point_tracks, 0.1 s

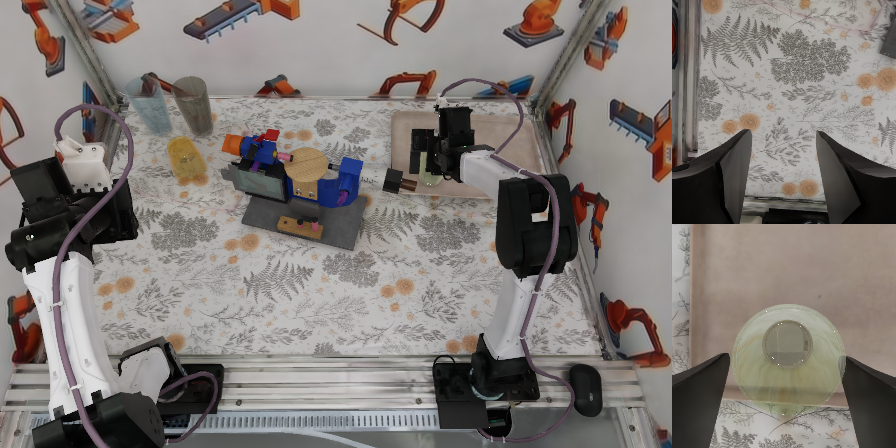R 235 -143 1105, -2 -25 97, 100 1 2, 89. L -387 -4 820, -8 -27 96, 99 -8 6, 52. Camera 954, 2 -49 -87
0: (446.9, 171.1, 0.989)
1: (411.6, 164.0, 1.104)
2: (456.9, 164.4, 1.107)
10: (88.5, 242.4, 0.705)
11: (138.3, 220.0, 0.822)
12: (96.9, 223.3, 0.818)

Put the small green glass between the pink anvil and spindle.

0: (447.9, 170.2, 0.989)
1: (412.3, 162.5, 1.104)
2: (457.1, 162.8, 1.107)
10: (88.4, 242.3, 0.705)
11: (138.5, 220.1, 0.822)
12: (96.7, 223.3, 0.818)
